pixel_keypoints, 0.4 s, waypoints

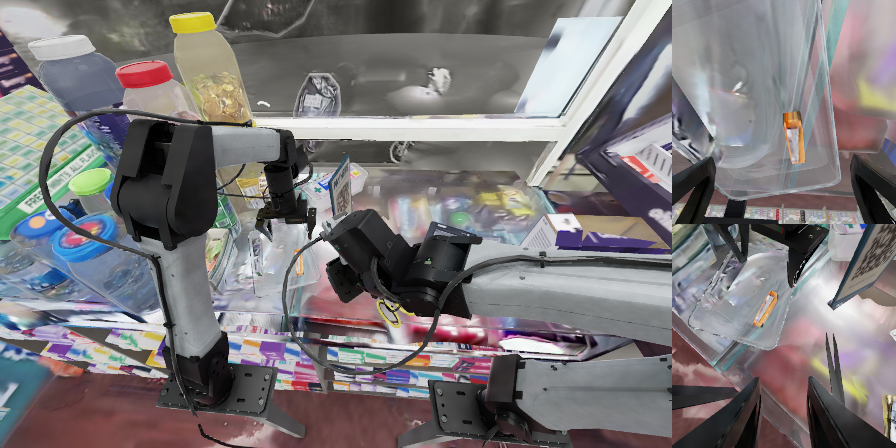R 8 82 491, -38 5 92, 82 -45 36, 35. L -118 30 645, 4 79 62, 100 -5 1, 97. Camera 559, -4 -69 -72

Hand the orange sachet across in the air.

R535574500492573498516550502 L447460485479517486431525480
